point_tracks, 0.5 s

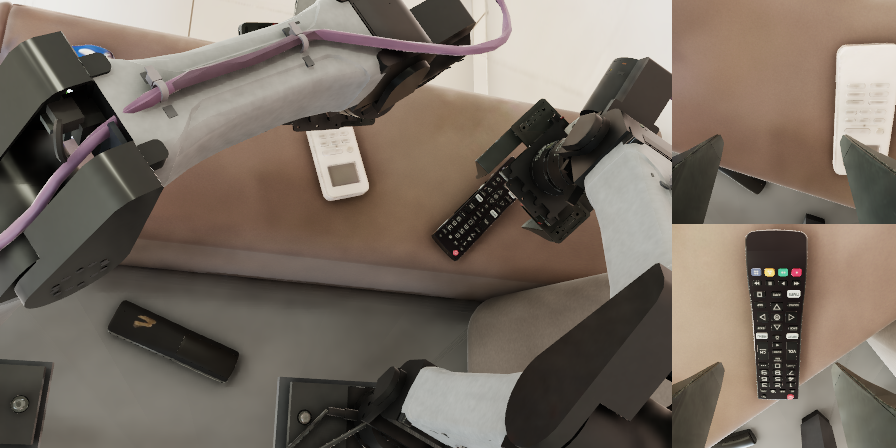R 214 -36 749, 2 -1 100, 68 73 -1, 81. L -54 -127 664, -42 -25 87, 91 -12 41, 87. Camera 868, 27 -27 -92
0: (540.4, 190.3, 0.629)
1: (481.6, 164.9, 0.750)
2: (537.5, 224.7, 0.749)
10: (333.1, 118.7, 0.560)
11: (331.4, 105.6, 0.686)
12: (239.5, 110.1, 0.643)

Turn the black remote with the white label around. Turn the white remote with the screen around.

0: (540.5, 190.3, 0.629)
1: (482.0, 165.3, 0.750)
2: (537.1, 224.4, 0.749)
10: (377.9, 135.7, 0.595)
11: (371.9, 105.6, 0.716)
12: (286.0, 116.8, 0.678)
